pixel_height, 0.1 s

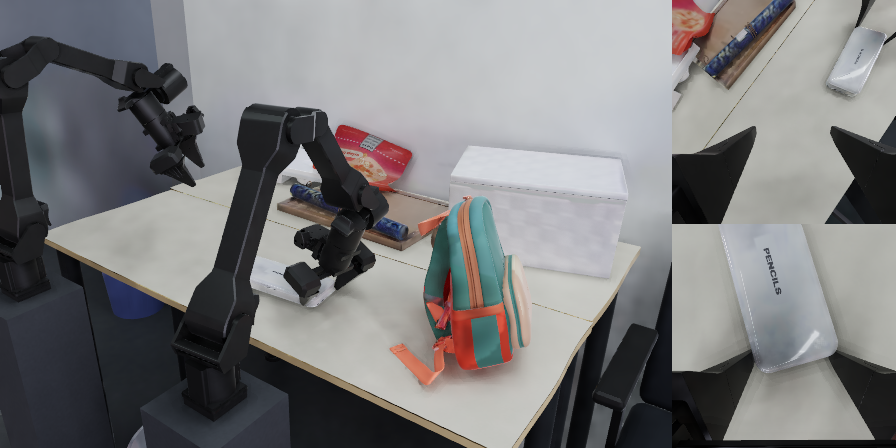R -31 583 1012, -30 91 28, 72 2 69, 83. L -306 414 1240, 49 86 12, -2 15 -99, 86. Camera 601, 0 40 92, 100 0 0

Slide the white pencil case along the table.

R318292019500503500494 L197175179500505503501
